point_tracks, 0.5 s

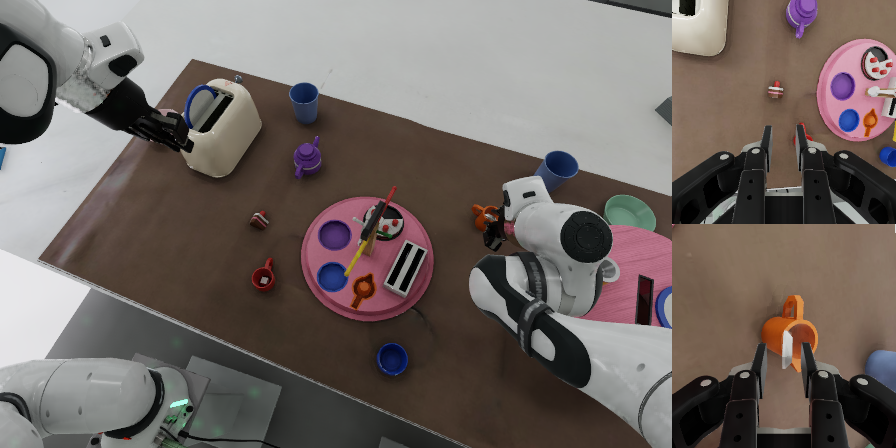R 362 -12 838, 4 -9 100, 52 -85 -10, 29. L -273 -139 639, 31 27 91, 92 15 -35, 24. Camera 859, -1 -43 -90
0: (516.7, 223.2, 0.719)
1: (487.2, 227.9, 0.841)
2: (499.2, 209.7, 0.836)
10: (123.6, 106.5, 0.529)
11: (190.7, 145.7, 0.631)
12: (171.3, 143.9, 0.647)

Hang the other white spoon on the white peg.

0: (515.6, 221.1, 0.726)
1: (486.5, 225.9, 0.848)
2: (498.4, 207.9, 0.843)
10: (123.6, 106.4, 0.529)
11: (190.6, 145.7, 0.631)
12: (171.4, 143.9, 0.647)
